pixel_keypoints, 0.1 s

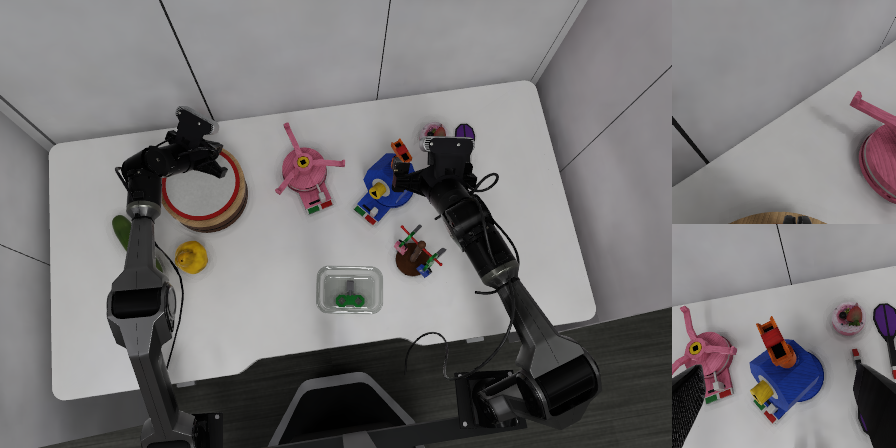R 157 -109 1032, -18 -48 86, 98 -1 20, 89. L -253 -161 1204, 39 -28 88, 80 57 -18, 0. Camera 1257, 0 -27 -96

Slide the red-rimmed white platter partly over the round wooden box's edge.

R608453500556410499615411501 L311409501354392497347384497
